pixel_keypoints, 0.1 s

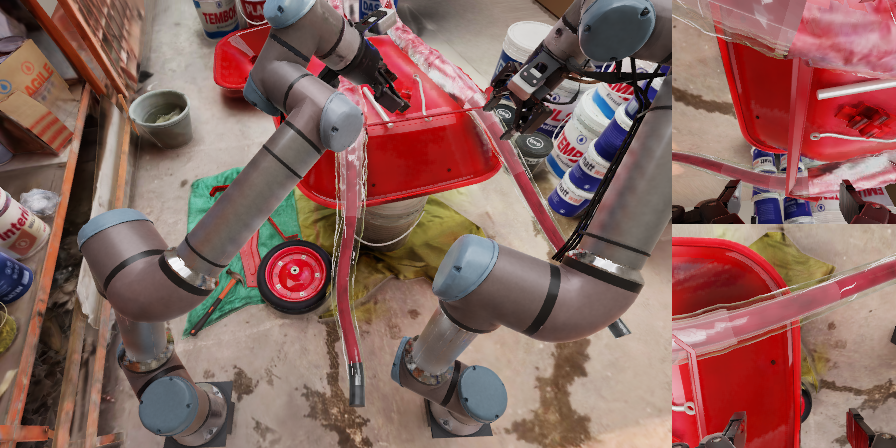R 344 -215 732, -28 49 83, 22 87 -44, 79. L 135 -277 722, 69 18 70, -22 -87 44, 80. Camera 1275, 0 -56 -83

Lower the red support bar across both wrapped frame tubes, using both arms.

R701281500648325502669380498 L527263497555280499570332495
